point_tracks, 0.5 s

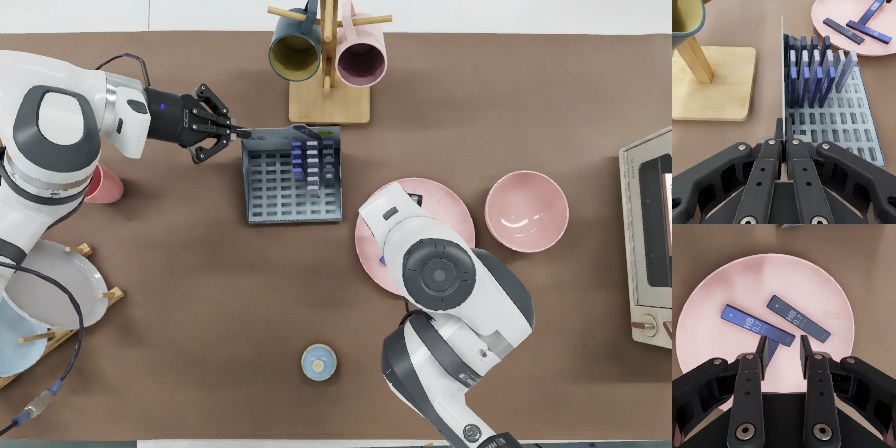R 114 13 761, 4 -9 100, 13 -99 -10, 31. L -159 -154 748, 77 6 63, 2 99 -12, 3. Camera 854, 0 -12 -99
0: (411.2, 240.8, 0.641)
1: (399.7, 246.3, 0.763)
2: (404.1, 217.0, 0.758)
10: (171.0, 117.9, 0.672)
11: (242.4, 139.7, 0.747)
12: (242.5, 126.4, 0.749)

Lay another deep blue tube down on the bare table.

0: (445.4, 241.4, 0.666)
1: (426.5, 259.4, 0.783)
2: (441.6, 235.5, 0.787)
10: (168.8, 117.4, 0.674)
11: (239.8, 139.1, 0.750)
12: (240.0, 127.6, 0.752)
